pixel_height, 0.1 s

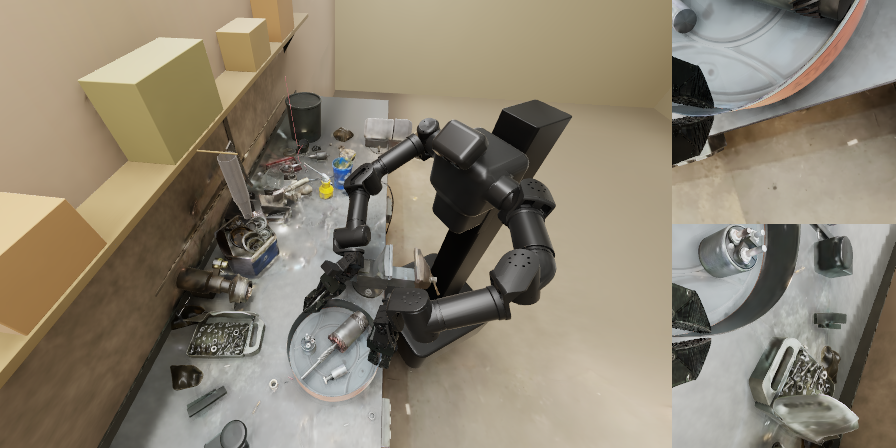R -105 965 463, -68 55 -47, -59 -3 81, 6. L 136 973 282, 0 98 -19, 91 -7 -40, 6. Camera 1060, 0 74 68, 100 0 0

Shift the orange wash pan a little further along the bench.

R308312076502497500494 L378366074500500499494
